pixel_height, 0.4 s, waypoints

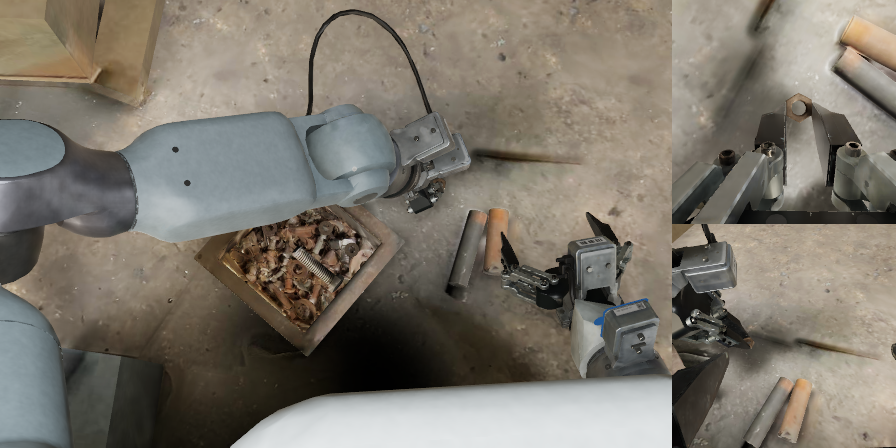R 241 958 219, -17 57 80, 98 -1 22, 101. L 136 1101 306, 42 90 15, 34 0 -94, 16. Camera 1189, 0 98 22, 100 0 0

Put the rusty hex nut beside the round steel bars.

L448187028500499501494
